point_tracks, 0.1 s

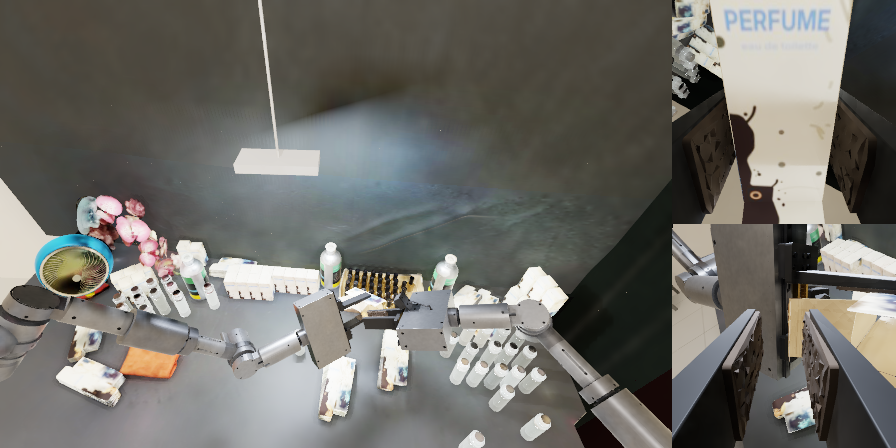R 77 204 684, -87 16 47, 42 -27 87, 19. L 73 193 761, 87 -33 38, -28 -94 -17, 36. Base. Camera 912, 1 -75 -66
0: (428.3, 317.8, 0.628)
1: (369.0, 324.3, 0.667)
2: (374.7, 314.7, 0.701)
10: (322.2, 327.7, 0.716)
11: (363.7, 294.3, 0.756)
12: (369.9, 315.7, 0.765)
base: (0.000, 0.000, 0.000)

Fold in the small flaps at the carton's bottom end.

0: (432.1, 319.7, 0.618)
1: (373.2, 322.6, 0.669)
2: (379.3, 314.3, 0.696)
10: (322.2, 327.7, 0.716)
11: (363.9, 295.1, 0.756)
12: (369.7, 315.1, 0.765)
